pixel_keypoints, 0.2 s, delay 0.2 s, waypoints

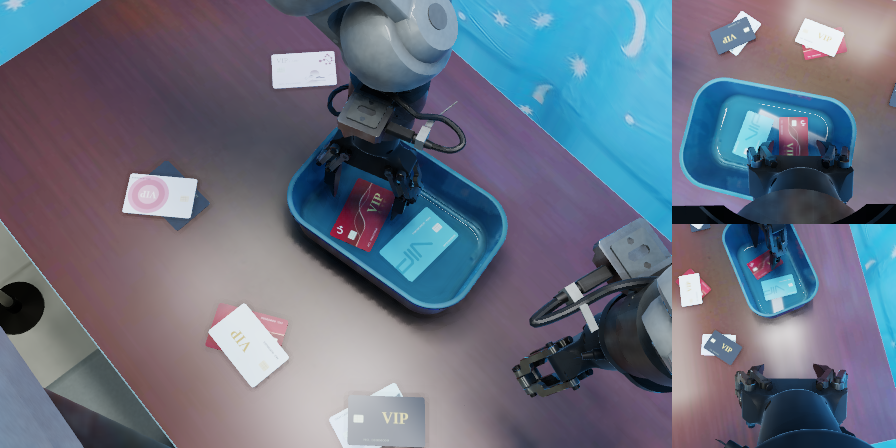R 215 126 730, -9 24 97, 86 -47 20, 85. L 34 -25 886, -7 52 85, -91 -38 16, 75. Camera 846, 0 -38 -93

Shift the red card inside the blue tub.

R769676500673729501755653499 L539389514494456513561499513
